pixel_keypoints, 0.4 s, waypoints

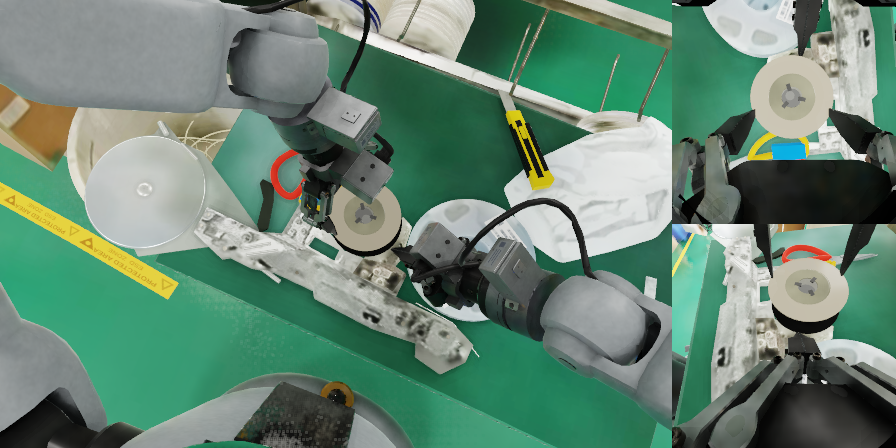R 84 39 786, -57 -20 79, 59 -77 23, 0. L 24 -23 782, 27 47 84, -57 79 -25, 93. Camera 780, 0 -30 -95

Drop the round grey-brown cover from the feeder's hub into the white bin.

R630567474559550480574521484 L461353468474471476507391470
